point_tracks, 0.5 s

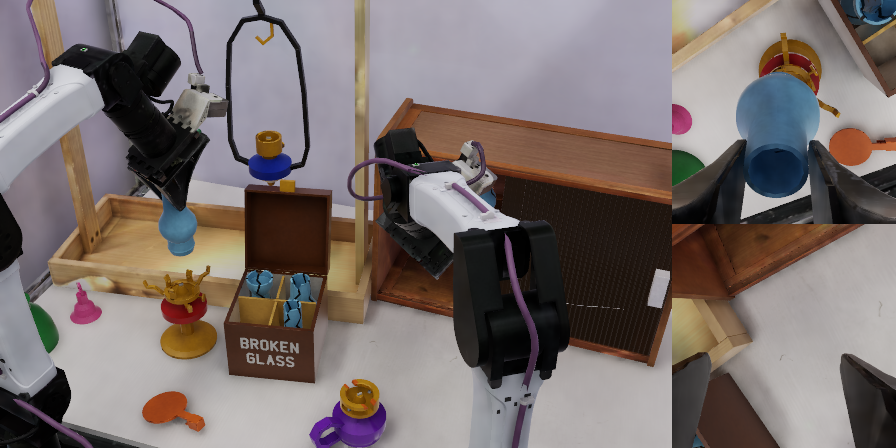R 131 38 1163, 36 20 91, 66 64 -40, 75. L -242 -44 1155, 32 50 80, 73 40 -55, 33. Camera 884, 0 -83 -55
0: (401.1, 233.9, 1.054)
1: (401.7, 228.9, 1.182)
2: (446.0, 270.3, 1.144)
10: (130.2, 147.9, 1.059)
11: (184.7, 201.6, 1.141)
12: (162.5, 187.9, 1.170)

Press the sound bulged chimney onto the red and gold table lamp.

0: (402.6, 247.3, 1.088)
1: (424.9, 216.3, 1.201)
2: (473.0, 248.2, 1.155)
10: (132.2, 168.7, 1.077)
11: (178.2, 224.1, 1.157)
12: (166.5, 216.1, 1.176)
